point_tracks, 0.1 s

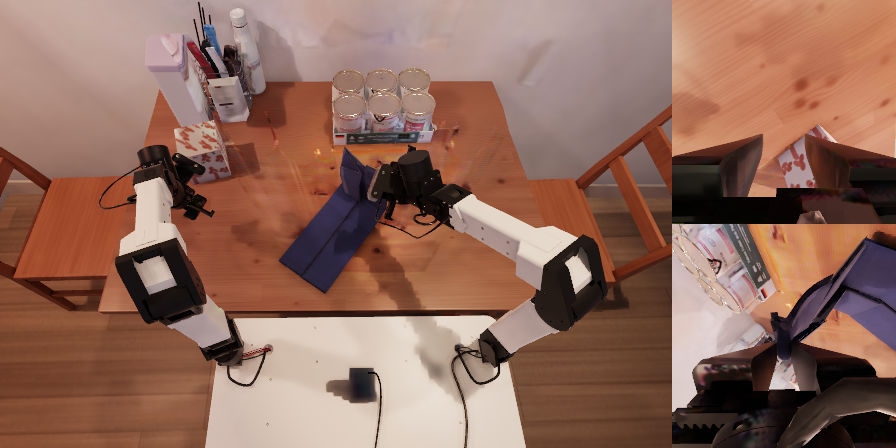R 116 -114 930, -36 -33 87, -32 92 22, 12. L -372 -49 966, -13 11 99, -88 -47 -6, 36. Camera 958, -2 -48 -88
0: (410.6, 189.1, 0.826)
1: (386.5, 170.1, 0.927)
2: (381.9, 182.8, 0.934)
10: (173.0, 195.5, 0.848)
11: (176.8, 199.2, 0.964)
12: (196.9, 209.8, 0.968)

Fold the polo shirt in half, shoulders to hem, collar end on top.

0: (404.9, 199.0, 0.797)
1: (381.4, 176.8, 0.896)
2: (378.2, 184.8, 0.902)
10: (173.0, 195.5, 0.848)
11: (176.6, 199.1, 0.964)
12: (197.1, 209.9, 0.968)
